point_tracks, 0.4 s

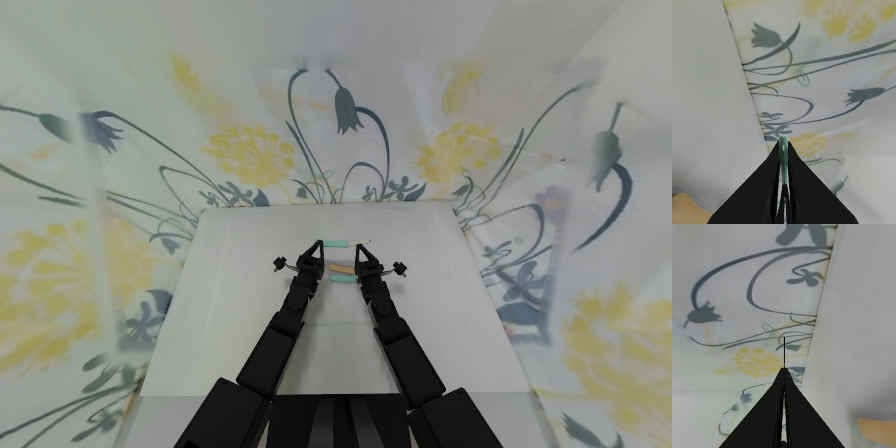R 72 71 563, -24 -83 49, 1 51 86, 0. L -49 62 567, 28 -83 49, 1 -50 -86, 8. Base. Camera 641, 1 -49 -87
0: (373.7, 288.0, 0.503)
1: (360.3, 246.5, 0.554)
2: (359.6, 249.2, 0.571)
10: (305.3, 283.5, 0.509)
11: (319.3, 242.5, 0.556)
12: (319.9, 246.3, 0.579)
base: (0.000, 0.000, 0.000)

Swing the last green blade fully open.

0: (371.1, 290.5, 0.500)
1: (358.0, 248.4, 0.551)
2: (357.3, 251.1, 0.568)
10: (305.8, 282.9, 0.508)
11: (319.4, 242.3, 0.557)
12: (319.9, 245.0, 0.575)
base: (0.000, 0.000, 0.001)
